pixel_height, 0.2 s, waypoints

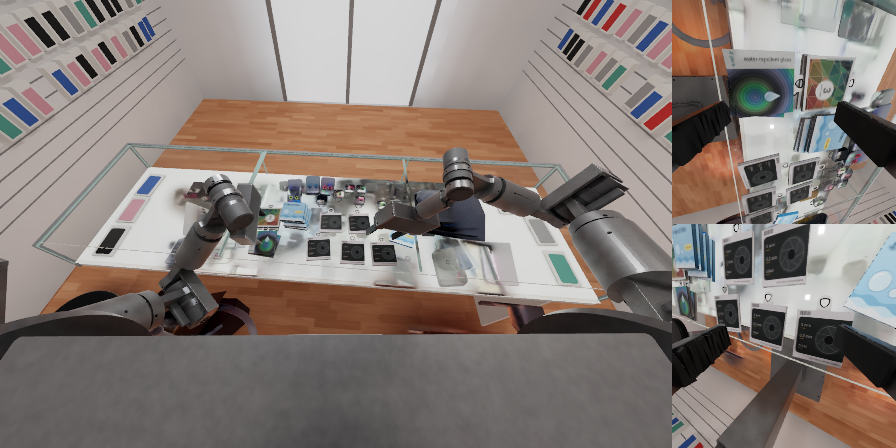R 156 651 402, -42 89 17, 91 41 8, 96. L -263 665 435, 0 97 26, 0 -26 97, 96. Base. Head 0 56. Camera 768, 0 83 56, 100 0 0

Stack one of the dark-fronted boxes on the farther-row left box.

R382234117500500500499 L260228103500500500499 B509501500
